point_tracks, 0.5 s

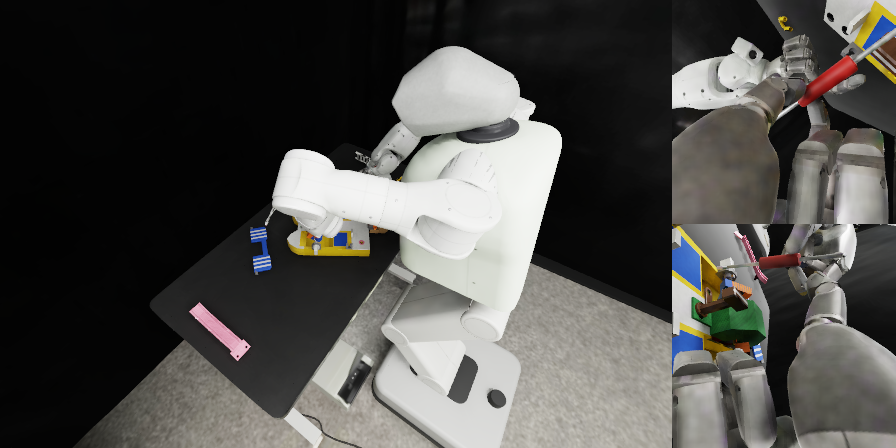R 54 -103 1168, -33 74 -59, 45 -43 -78, 92, tips -62 -46 199, -62 -158 197, -24 -79 96, -4 -83 91, 16 -88 80. L 22 -79 1091, 62 6 78, -72 -35 60, 10, tips -40 85 192, -41 102 193, -25 76 100, -5 79 94, 14 83 85. Camera 935, 0 -67 -74
0: (358.6, 177.5, 1.239)
1: (343.2, 204.5, 1.212)
2: (357.1, 189.9, 1.124)
3: (-0.062, -0.046, 0.199)
4: (-0.062, -0.158, 0.197)
5: (-0.024, -0.079, 0.096)
6: (-0.004, -0.083, 0.091)
7: (0.016, -0.088, 0.080)
10: (320.3, 197.9, 0.997)
11: (339.1, 200.9, 1.100)
12: (345.2, 203.5, 1.082)
13: (-0.040, 0.085, 0.192)
14: (-0.041, 0.102, 0.193)
15: (-0.025, 0.076, 0.100)
16: (-0.005, 0.079, 0.094)
17: (0.014, 0.083, 0.085)

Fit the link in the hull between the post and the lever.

0: (358.5, 177.5, 1.240)
1: (343.0, 204.7, 1.213)
2: (357.3, 189.7, 1.123)
10: (323.4, 195.0, 1.002)
11: (342.4, 199.2, 1.103)
12: (346.3, 201.4, 1.091)
13: (-0.040, 0.084, 0.193)
